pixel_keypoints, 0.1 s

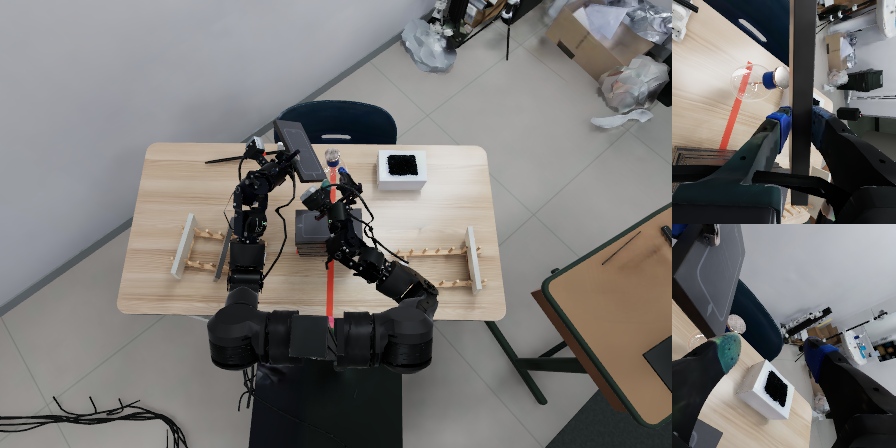R -6 -122 982, -11 -86 50, 64 -45 -63, 51. L -110 -173 1026, 40 -48 78, 65 -45 -62, 13. Camera 1210, -1 -33 -94

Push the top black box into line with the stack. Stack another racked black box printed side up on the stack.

R500492508485444510505420506 L434429499461399503457406495
